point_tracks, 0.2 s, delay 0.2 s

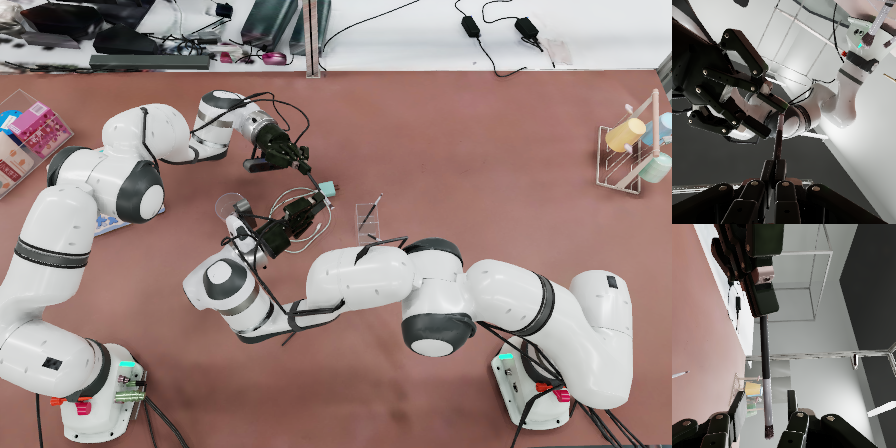R -38 -52 1073, 75 -61 27, 0 -40 -91, 40. L -74 -132 1110, 62 58 -53, 73 -19 65, 7. Camera 1220, 1 -43 -90
0: (279.3, 233.4, 1.041)
1: (320.1, 207.2, 1.100)
2: (319.2, 195.6, 1.046)
10: (277.5, 144.7, 1.174)
11: (309.4, 168.4, 1.119)
12: (300.8, 169.7, 1.102)

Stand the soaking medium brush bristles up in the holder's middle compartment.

0: (286.0, 232.3, 1.041)
1: (326.3, 207.2, 1.103)
2: (326.1, 195.1, 1.049)
10: (277.4, 145.3, 1.176)
11: (308.3, 169.0, 1.119)
12: (301.8, 170.0, 1.105)
